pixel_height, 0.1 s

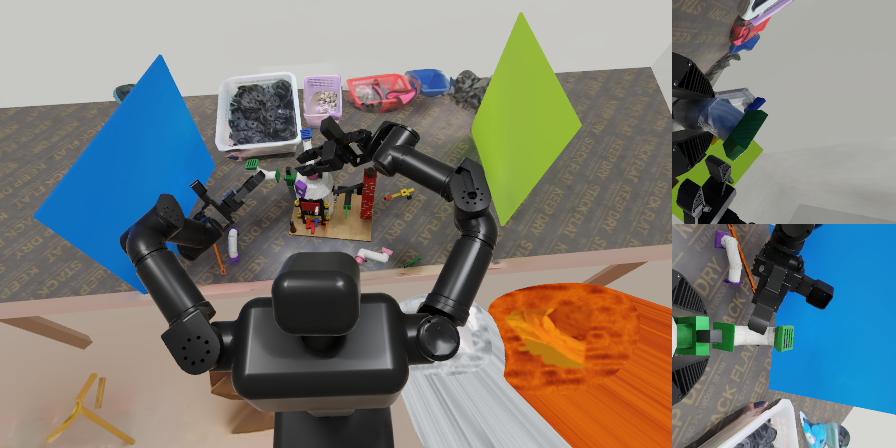R -119 918 726, -86 50 8, 9 0 100, 32. L -257 979 735, 72 -27 63, 28 -72 -64, 26. Camera 1178, -1 87 49, 100 1 0

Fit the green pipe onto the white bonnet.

R301165260500500500499 L262175202506502505474
